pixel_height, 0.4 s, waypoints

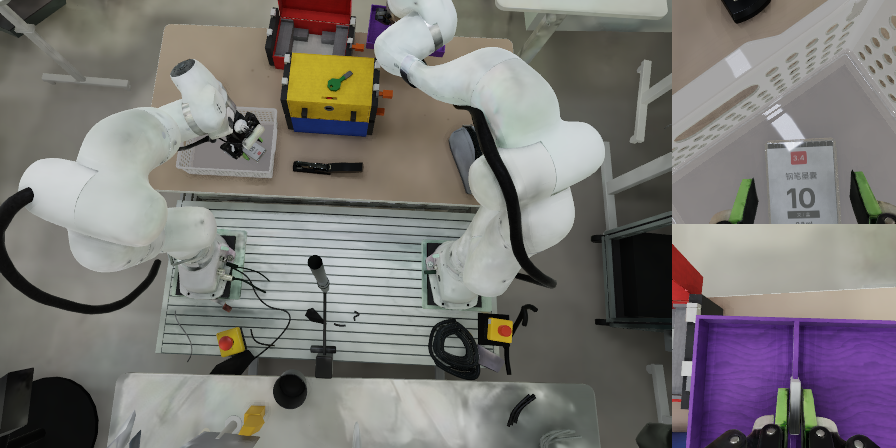R 170 936 780, 5 89 45, 99 0 -12, 8. L -266 1145 497, 31 93 -21, -56 0 -83, 64. Camera 1164, 0 98 22, 100 0 0

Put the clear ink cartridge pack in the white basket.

R398024227500500500493 L247137107500500500502
